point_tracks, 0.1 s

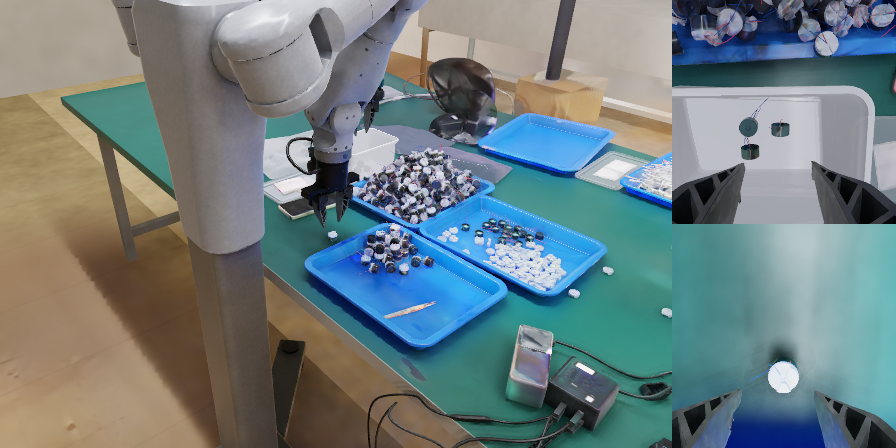R -10 -9 1187, 0 86 51, 77 -32 55, 38. L 62 -249 1432, 0 86 50, -77 32 -55, 37. Camera 651, 0 -86 -51
0: (331.1, 170.4, 1.126)
1: (320.8, 224.4, 1.172)
2: (341.4, 216.0, 1.203)
10: (360.2, 85.1, 1.372)
11: (351.3, 132.5, 1.417)
12: (367.3, 127.6, 1.448)

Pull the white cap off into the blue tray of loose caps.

0: (331.7, 172.7, 1.130)
1: (321.6, 226.5, 1.175)
2: (341.9, 218.1, 1.206)
10: (360.1, 85.0, 1.372)
11: (351.1, 132.6, 1.416)
12: (367.5, 127.6, 1.448)
